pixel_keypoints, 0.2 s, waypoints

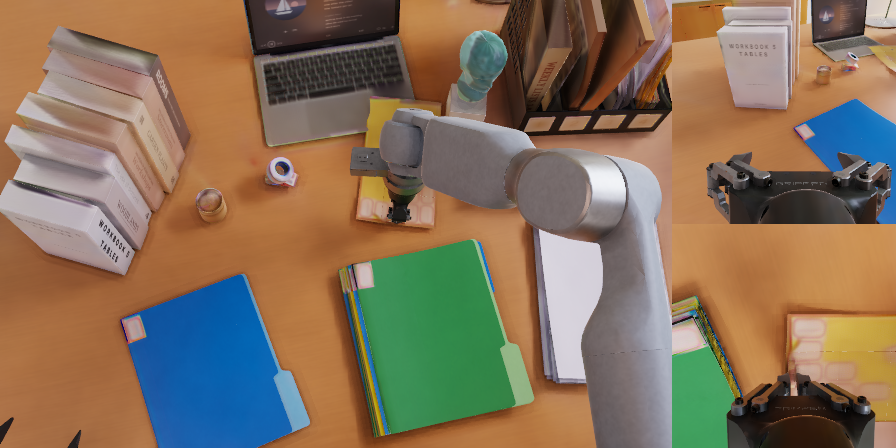R 112 -10 1324, 0 37 93, 11 -93 36, 8. L -425 294 1047, 13 -54 83, 98 17 -5, 102. Camera 1251, 0 -37 -93

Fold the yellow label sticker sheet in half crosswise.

R566434471560482475561467473 L171882500252809500174786500
